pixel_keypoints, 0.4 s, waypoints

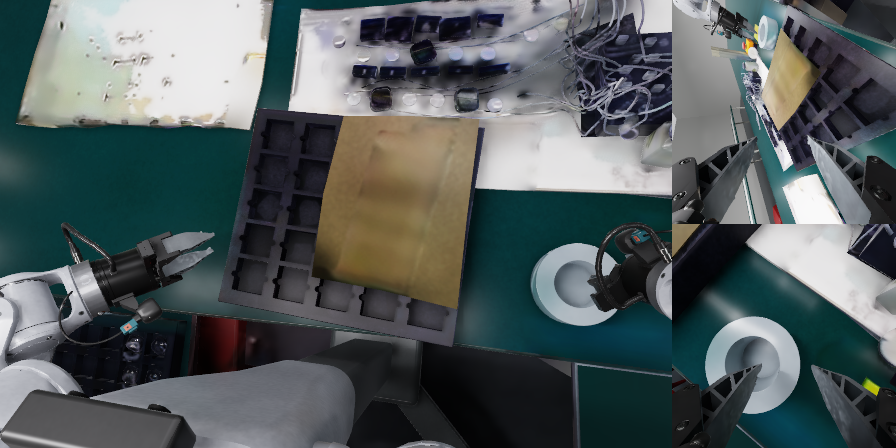R 417 66 718, 8 -6 99, 84 -53 -10, 56. L -199 26 727, 83 -37 42, -25 42 87, 59. Camera 879, -22 -16 -96

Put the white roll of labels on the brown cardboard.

R824594518756591515801553515 L291574500370541503371509497
